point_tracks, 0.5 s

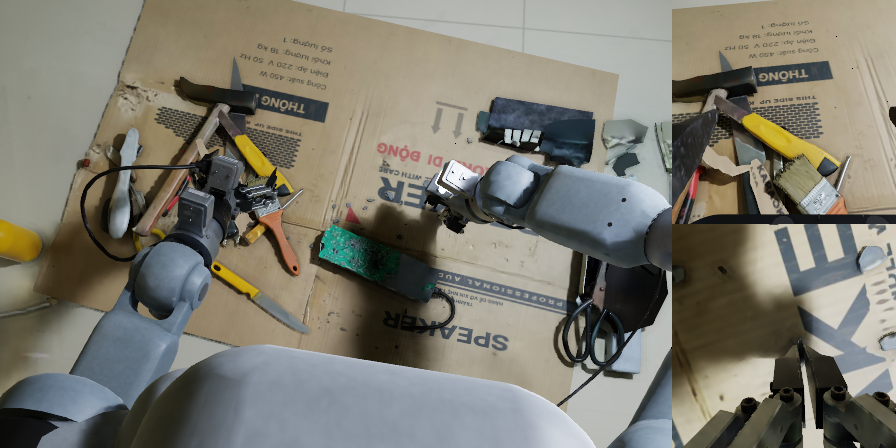R 211 -15 1198, -18 12 98, 48 -86 19, 5. L -149 -109 1025, 24 -62 75, 95 30 -5, 101. Camera 1176, 0 -22 -97
0: (466.5, 207.2, 1.081)
1: (440.1, 221.8, 1.195)
2: (445.8, 210.7, 1.200)
10: (220.9, 201.2, 0.934)
11: (281.8, 170.1, 1.022)
12: (213.8, 148.7, 1.028)

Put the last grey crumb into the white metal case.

0: (476.8, 203.1, 1.047)
1: (449.2, 217.3, 1.162)
2: (453.9, 208.4, 1.166)
10: (198.4, 198.7, 0.940)
11: (245.7, 164.1, 1.030)
12: (206.9, 152.8, 1.034)
